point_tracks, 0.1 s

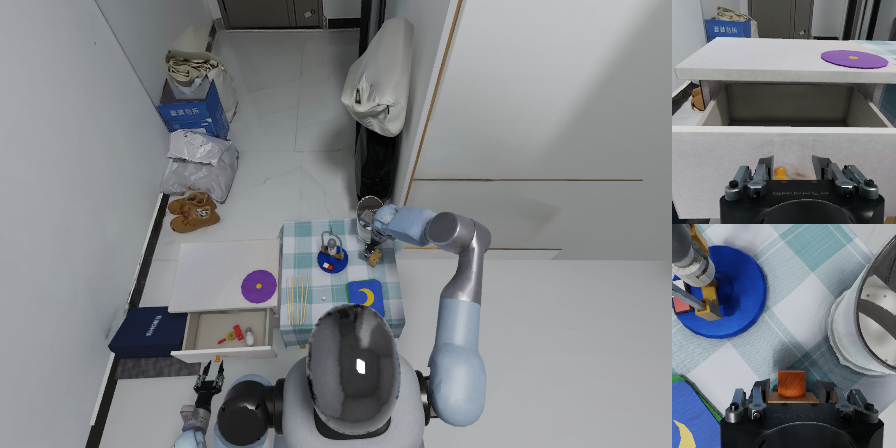R 137 114 1439, -12 44 89, 61 -68 42, 52. L -442 511 1304, 0 -55 83, 100 -5 -3, 43. Camera 1327, -2 -54 -84
0: (376.3, 240.3, 1.332)
1: (364.7, 258.4, 1.424)
2: (374.7, 245.9, 1.454)
10: (206.1, 393.5, 1.204)
11: (224.6, 362.3, 1.303)
12: (207.7, 362.8, 1.305)

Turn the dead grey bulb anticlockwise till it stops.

0: (375.9, 241.3, 1.339)
1: (364.3, 259.3, 1.431)
2: (374.3, 246.7, 1.461)
10: (207.5, 389.9, 1.187)
11: (227.3, 358.4, 1.283)
12: (210.4, 358.5, 1.288)
